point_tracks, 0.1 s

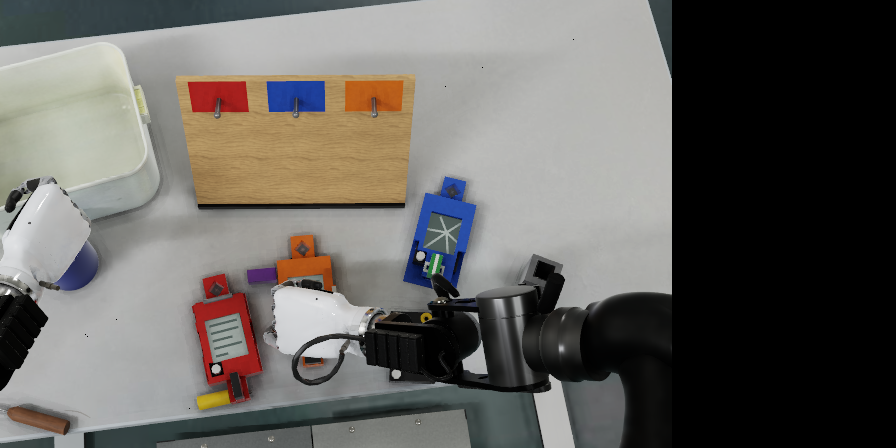R -32 132 1126, -1 35 94, -99 9 -4, 85, tips -70 100 178, -71 200 186, -67 123 143, -86 121 132, -107 126 124. L -348 9 1043, -38 0 92, 67 -70 27, 24, tips 29 115 191, 33 175 200, 40 128 150, 61 130 141, 81 136 135. Camera 1117, 0 -35 -94
0: (308.3, 302.7, 1.014)
1: (351.4, 323.2, 1.128)
2: (269.6, 331.3, 1.124)
3: (-0.070, 0.100, 0.178)
4: (-0.071, 0.200, 0.186)
5: (-0.067, 0.123, 0.143)
6: (-0.086, 0.121, 0.132)
7: (-0.107, 0.126, 0.124)
10: (49.6, 232.5, 0.932)
11: (55.4, 218.4, 1.049)
12: (27.2, 244.5, 1.037)
13: (0.029, 0.115, 0.191)
14: (0.033, 0.175, 0.200)
15: (0.040, 0.128, 0.150)
16: (0.061, 0.130, 0.141)
17: (0.081, 0.136, 0.135)

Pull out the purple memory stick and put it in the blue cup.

0: (308.3, 304.9, 1.017)
1: (353.1, 325.1, 1.131)
2: (268.3, 334.0, 1.127)
3: (-0.070, 0.101, 0.178)
4: (-0.071, 0.199, 0.186)
10: (48.1, 228.3, 0.922)
11: (56.4, 212.1, 1.040)
12: (23.9, 242.0, 1.026)
